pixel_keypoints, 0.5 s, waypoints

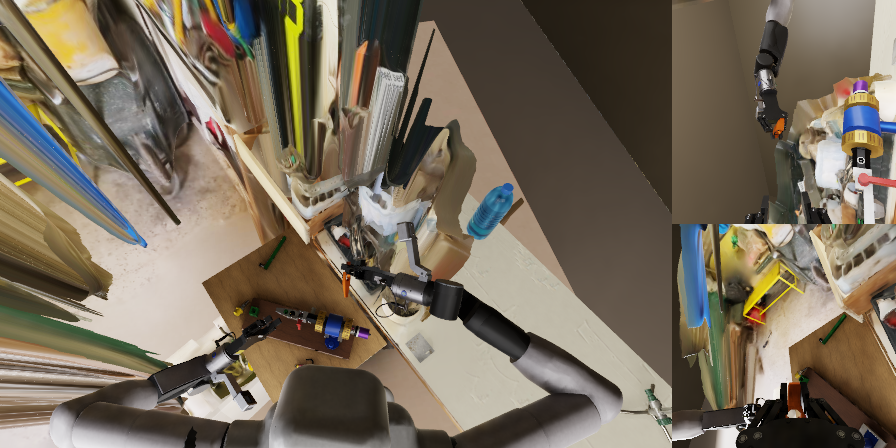R 30 108 972, -80 -18 57, 57 8 82, 14. L -168 256 1019, 79 -60 -12, 36 29 89, 38. Camera 1202, 1 -47 -88

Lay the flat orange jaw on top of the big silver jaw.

R542590514498573514501573503 L401684500443648503430645496
